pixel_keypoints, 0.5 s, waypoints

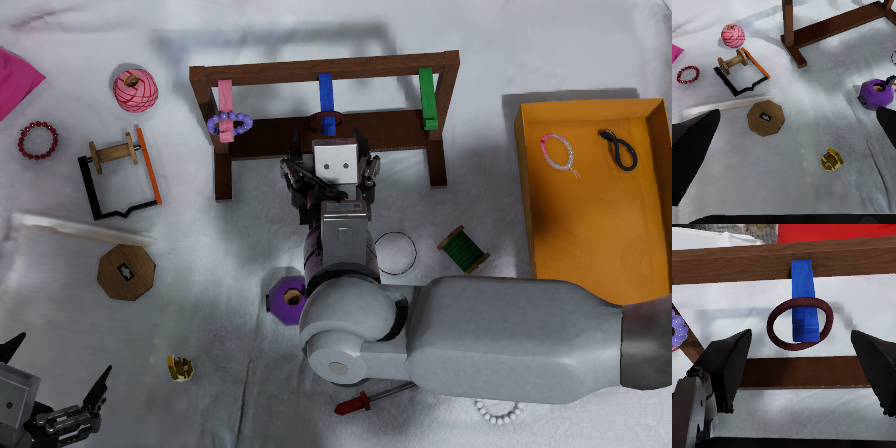R -11 -106 1077, -8 -70 71, 100 -3 7, 66. L -282 133 958, 27 -56 78, 94 34 -7, 98. Camera 1229, 0 -32 -95

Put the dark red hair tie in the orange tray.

R496452512451353511527351512
